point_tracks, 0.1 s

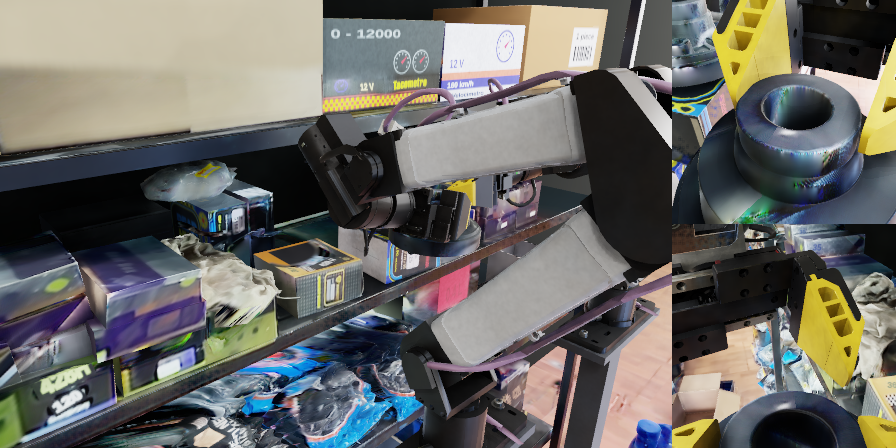R 150 -52 747, -87 27 -41, -48 -29 83, 52. L 119 -25 721, 56 -2 83, 82 20 -54, 94. Camera 420, 0 -94 -34
0: (503.1, 168.7, 0.797)
1: (457.8, 193.6, 0.718)
2: (425.5, 182.1, 0.777)
10: (379.7, 204.5, 0.621)
11: (460.8, 213.5, 0.690)
12: (386.2, 198.3, 0.751)

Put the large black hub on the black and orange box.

0: (503.2, 168.1, 0.797)
1: (453.5, 191.5, 0.726)
2: (429.1, 182.6, 0.771)
10: (385.9, 204.2, 0.640)
11: (460.2, 212.7, 0.716)
12: (385.7, 197.8, 0.772)
